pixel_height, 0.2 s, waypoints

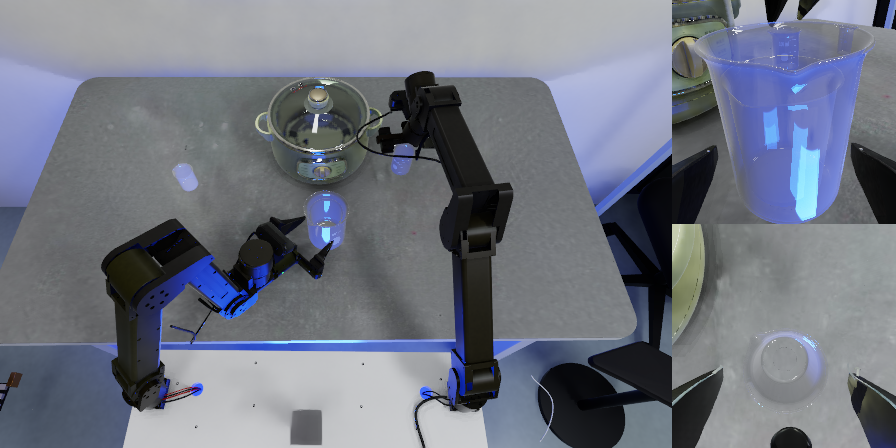R 181 766 640, -5 94 35, 99 0 14, 81. L -39 802 421, 67 22 71, 73 0 -69, 87. Camera 859, 1 87 48, 100 -1 0

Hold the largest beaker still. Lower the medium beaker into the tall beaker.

R406148087501500500499 L317233053500499501501
